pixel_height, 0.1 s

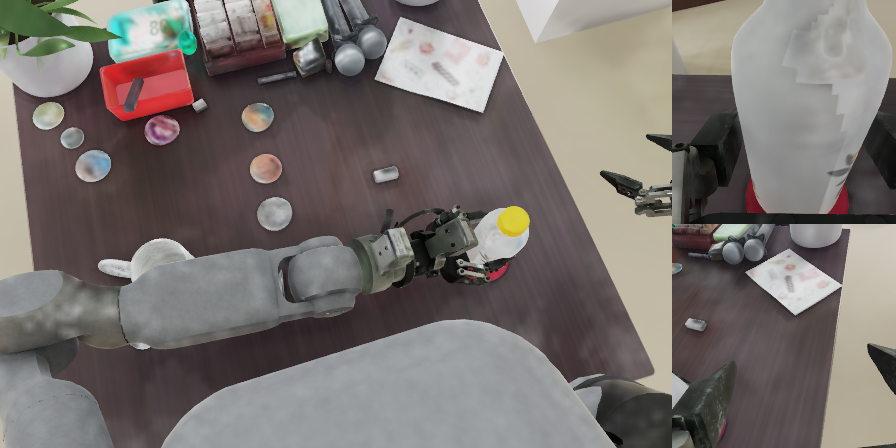R 390 678 321, -50 58 64, 80 1 61, 88. L 249 797 242, 90 34 29, 31 0 -95, 66. Camera 892, 0 95 31, 100 0 0

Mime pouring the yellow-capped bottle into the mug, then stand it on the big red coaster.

L500241085499500500460
